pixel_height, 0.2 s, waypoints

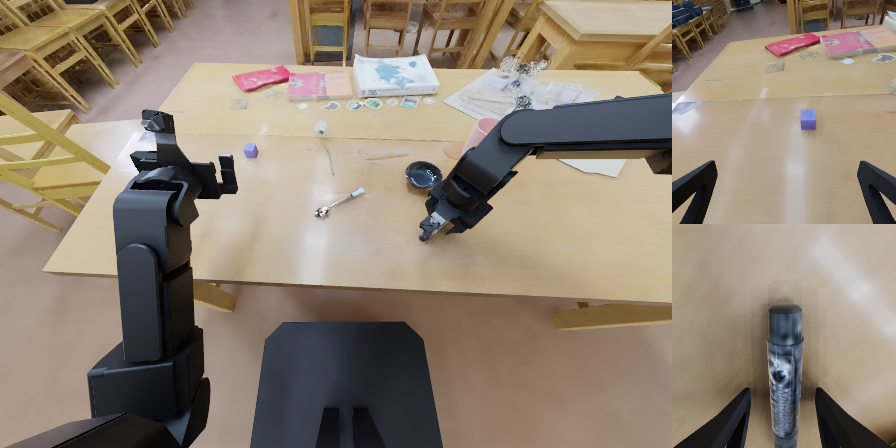R 237 423 244, 1 100 0, -62 1 78, 45. L -260 294 315, -10 33 94, 99 15 6, 99. Base. Camera 437, -1 87 50, 100 1 0

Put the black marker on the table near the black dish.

R444219038498499501512 L203159144500500500500
